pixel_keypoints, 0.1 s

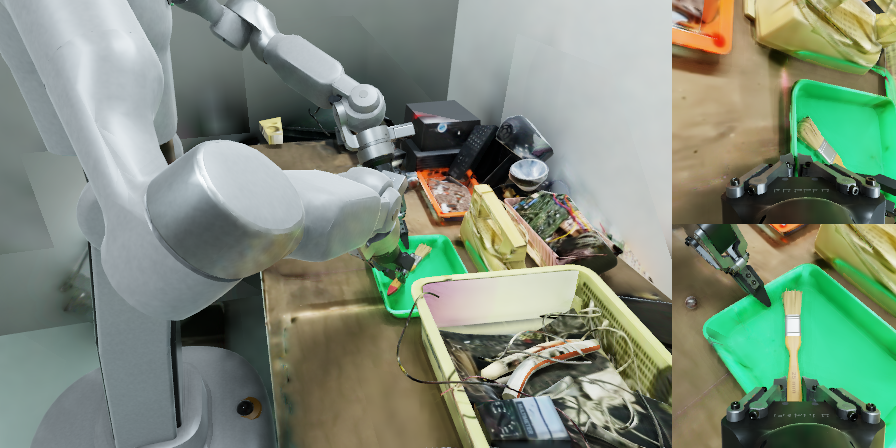R 118 102 928, 29 46 84, 84 29 -45, 17. L 145 42 1021, 32 95 -2, 8 -5 -100, 5. Camera 600, 0 -84 -54

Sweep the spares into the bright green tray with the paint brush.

R550515473559555472569560480 L551439498571521501569521495
